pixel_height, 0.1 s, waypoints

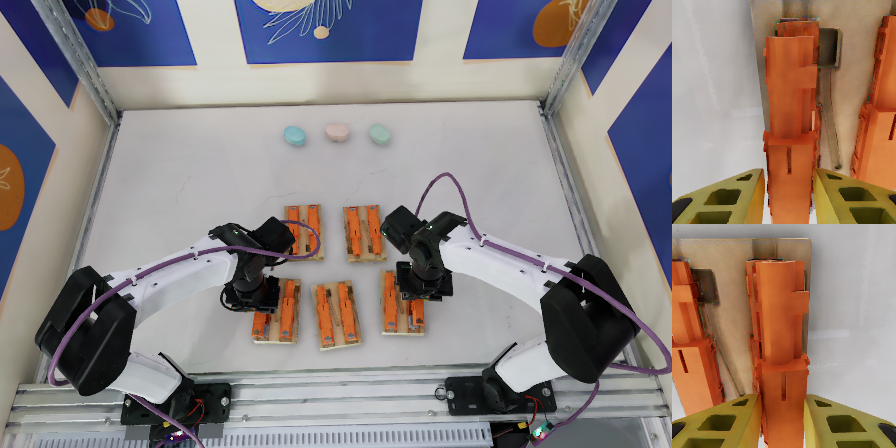R 152 897 366, 1 100 2, 100 -1 -5, 21. L -166 905 345, 1 100 -1, 100 -1 -6, 22. Camera 954, -1 86 51, 100 2 0

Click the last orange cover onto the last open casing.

R414295052502501502489 L265305049504499497487
